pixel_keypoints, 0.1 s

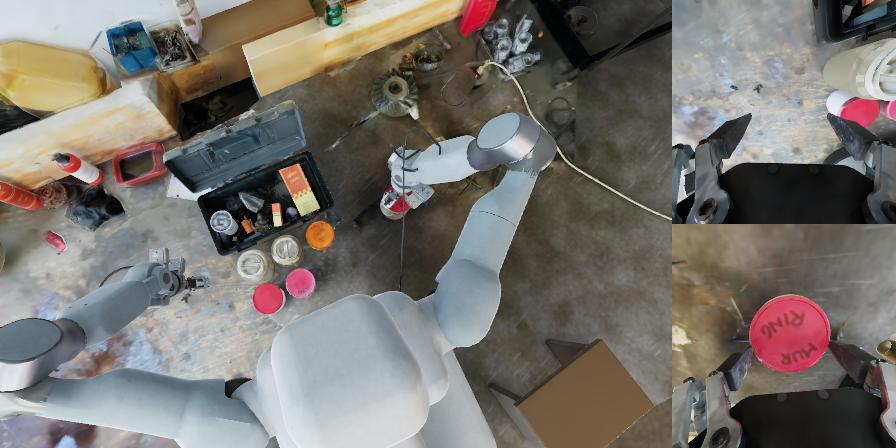R 206 -94 1389, 1 20 98, -70 70 -14, 96. L -435 193 1225, 0 20 98, 99 -16 3, 100. Camera 1476, 0 -20 -98

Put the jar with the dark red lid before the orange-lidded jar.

R559456497563458496544484498 L342592500378590500336600500
